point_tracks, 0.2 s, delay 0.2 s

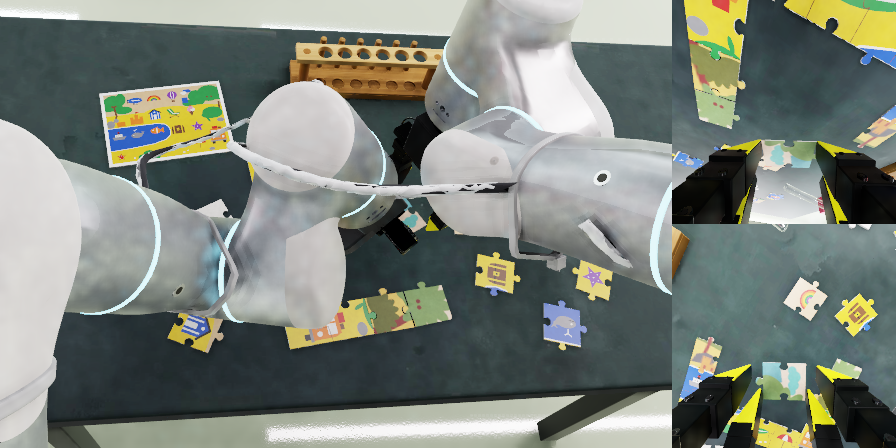R 108 -31 922, -14 48 86, 57 75 -33, 72. L 76 -7 920, 28 20 94, -58 -75 33, 55. Camera 850, 15 -48 -86
0: (439.2, 150.8, 0.819)
1: (394.9, 176.8, 0.937)
2: (435.7, 226.7, 0.907)
10: (371.4, 198.4, 0.807)
11: (375.3, 198.6, 0.932)
12: (408.7, 239.7, 0.907)

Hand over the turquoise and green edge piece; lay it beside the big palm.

0: (438.7, 152.7, 0.823)
1: (394.5, 179.7, 0.940)
2: (433.5, 227.5, 0.912)
10: (371.4, 198.5, 0.807)
11: (376.8, 200.2, 0.931)
12: (407.3, 237.8, 0.908)
